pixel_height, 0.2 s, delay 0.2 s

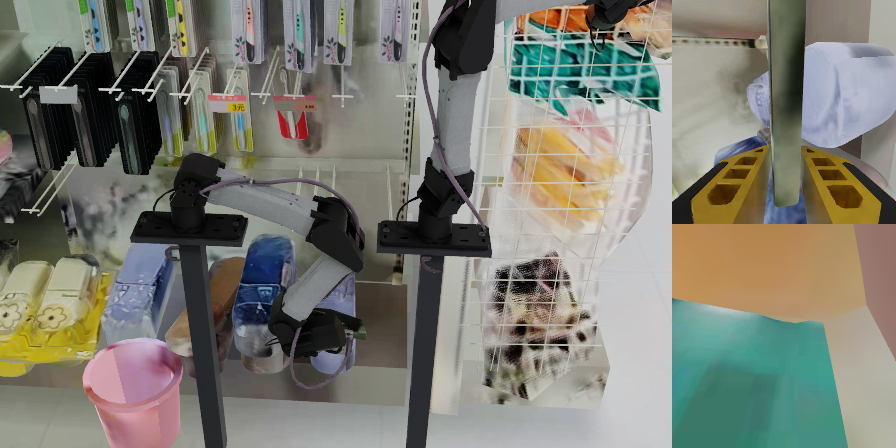R 472 612 1517, 5 54 84, 100 -2 -5, 94. L -43 1282 1421, 23 49 84, -16 87 -46, 22. Camera 1418, 0 57 82, 100 0 0

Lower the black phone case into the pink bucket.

R584029806 L317320164500509498478
